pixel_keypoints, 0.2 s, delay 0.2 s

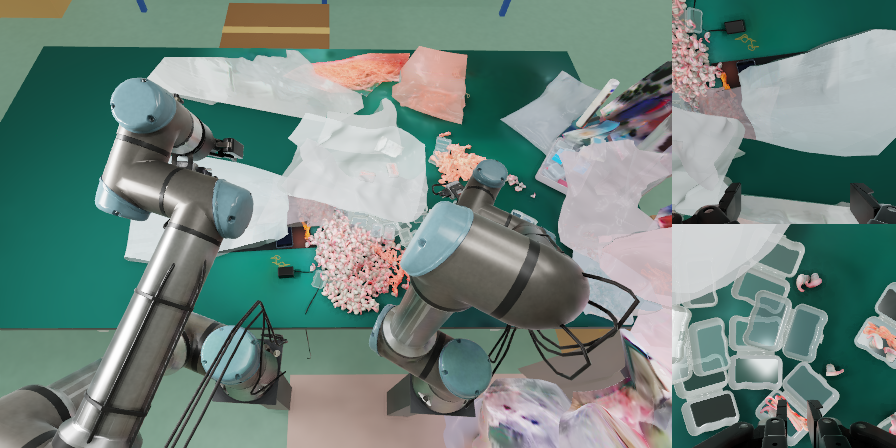R 357 33 1169, -1 49 87, 89 -38 23, 20. L -264 -149 836, 1 5 100, -100 -5 1, 87. Camera 1078, 2 -49 -87

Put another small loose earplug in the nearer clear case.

R633476514613506517628507508 L359377500354396500405400500
